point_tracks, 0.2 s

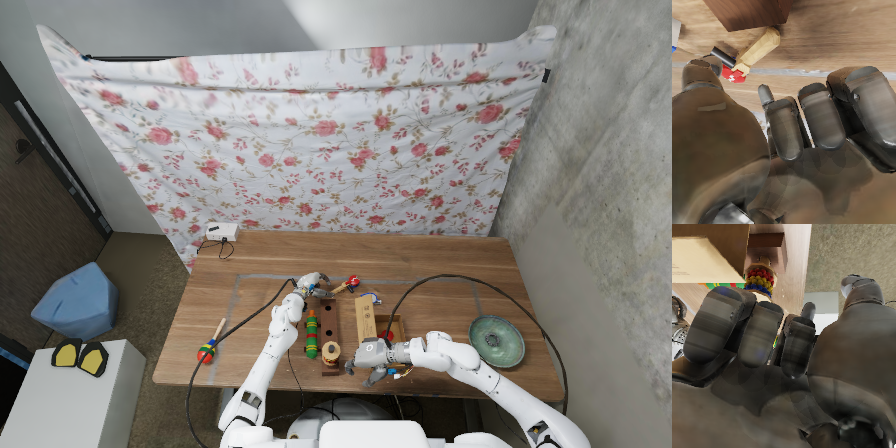R 71 469 1091, -14 75 65, 77 50 -40, 35, tips -59 -140 235, -56 -183 235, -29 -144 135, -8 -146 131, 11 -151 124. L -24 266 1437, 52 53 67, -33 -60 73, 45, tips -71 140 224, -72 195 225, -32 151 125, -12 153 123, 9 160 116. Camera 1332, 0 -67 -75
0: (367.3, 357.6, 1.013)
1: (352.3, 371.4, 1.102)
2: (366.5, 383.4, 1.080)
3: (-0.059, -0.140, 0.235)
4: (-0.056, -0.183, 0.235)
5: (-0.029, -0.144, 0.135)
6: (-0.008, -0.146, 0.131)
7: (0.011, -0.151, 0.124)
10: (313.2, 277.3, 1.357)
11: (327.6, 284.3, 1.461)
12: (332.7, 296.0, 1.414)
13: (-0.071, 0.140, 0.224)
14: (-0.072, 0.195, 0.225)
15: (-0.032, 0.151, 0.125)
16: (-0.012, 0.153, 0.123)
17: (0.009, 0.160, 0.116)

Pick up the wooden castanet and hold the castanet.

0: (367.2, 357.6, 1.012)
1: (352.0, 371.2, 1.102)
2: (366.8, 383.7, 1.079)
4: (-0.056, -0.182, 0.235)
10: (315.9, 274.8, 1.373)
11: (329.6, 281.7, 1.477)
12: (335.3, 292.8, 1.431)
